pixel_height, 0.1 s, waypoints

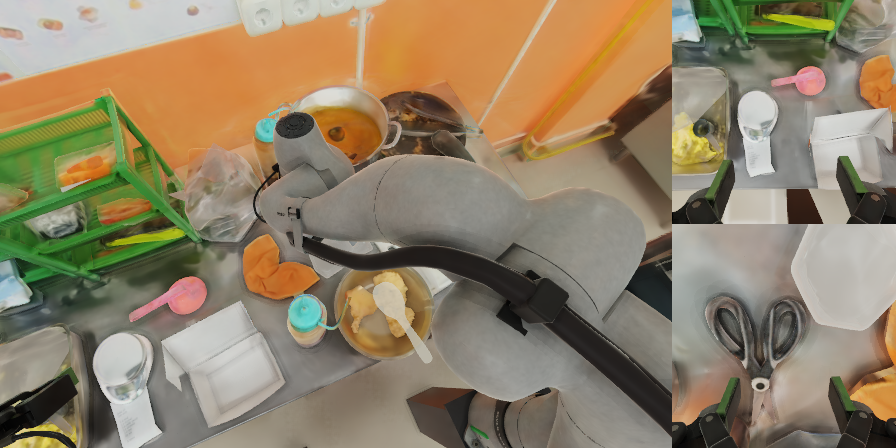R -76 811 398, -1 100 -1, -38 -2 -92, 82. L -388 493 -12, -18 88 44, 91 -2 40, 90. Camera 878, 0 91 41, 100 0 0

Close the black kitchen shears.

R305214053501499499501
